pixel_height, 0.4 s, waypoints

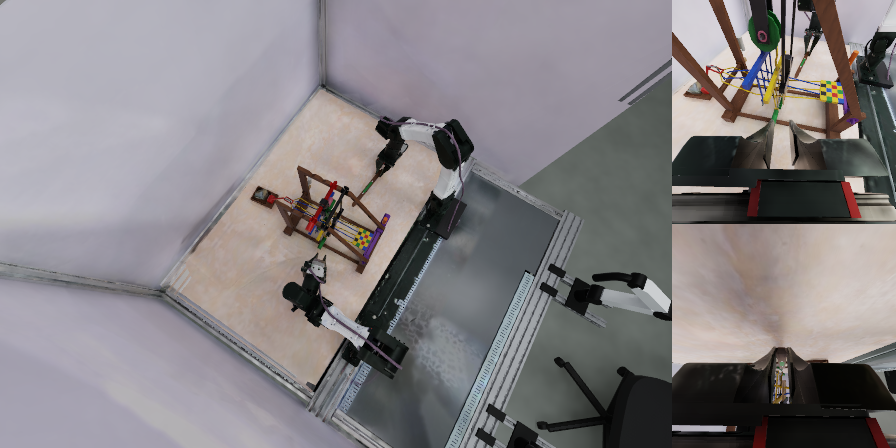R 197 1262 603, -15 96 -22, 79 -2 -62, 16. L -48 1133 210, 28 15 95, 96 0 -28, 22. Camera 1298, 1 96 28, 100 -1 0

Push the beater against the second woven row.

R381173023501500498484 L319265162486487500499
